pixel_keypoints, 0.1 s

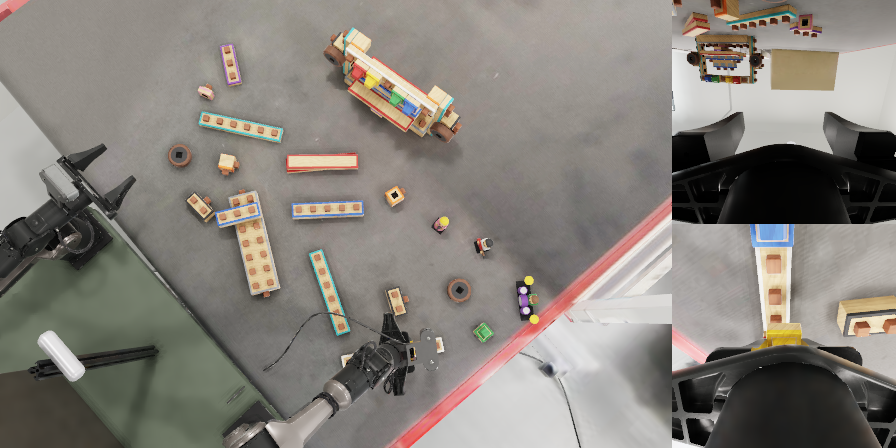R 149 263 1404, 35 3 94, -19 -98 11, 30. L -448 -119 1357, 72 -66 23, -69 -71 14, 86. Camera 1498, 0 -14 -99

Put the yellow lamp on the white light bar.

R556702512573704511569678511
